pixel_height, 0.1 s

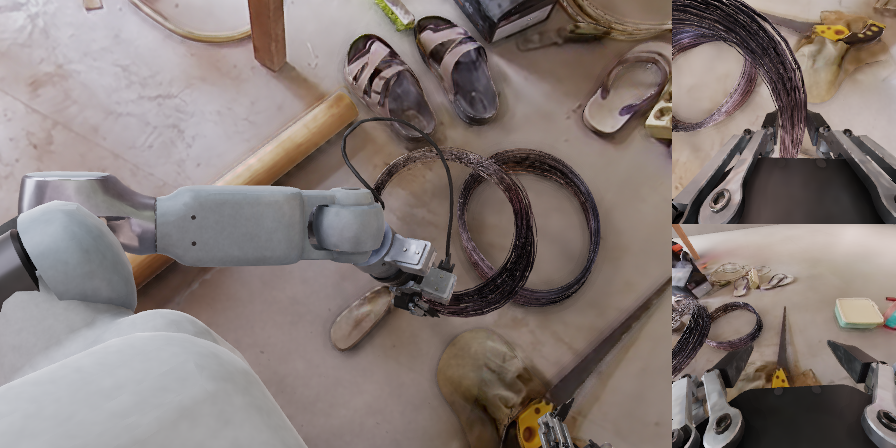R 372 973 4, 57 58 58, 71 0 -70, 101. L 170 1085 192, 52 83 -22, -38 0 -92, 33. Camera 1202, 0 96 29, 100 0 0

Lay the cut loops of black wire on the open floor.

L441303142501500498467
